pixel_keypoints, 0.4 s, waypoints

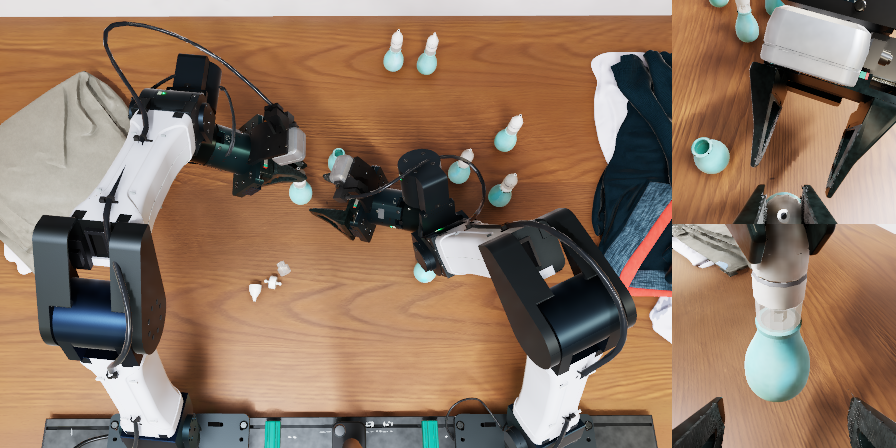R -19 -45 888, -88 -19 44, 35 -88 32, 59. L -55 -77 825, 79 20 58, 1 94 -33, 18. Camera 908, 1 -33 -94

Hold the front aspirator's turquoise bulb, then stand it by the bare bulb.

R548471503469486502489418504 L396386500470432498471410492
